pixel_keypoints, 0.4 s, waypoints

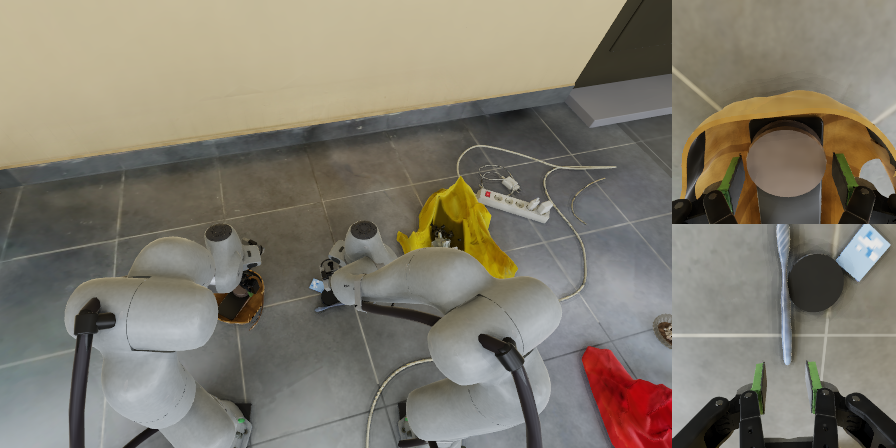R 60 215 1215, -3 59 81, -27 -78 56, 39. L -320 216 1256, -3 57 82, 90 38 -23, 81. Camera 1224, 3 -57 -82

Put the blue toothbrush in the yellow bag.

R518575502519615502513587505 L400571500420605499393585501
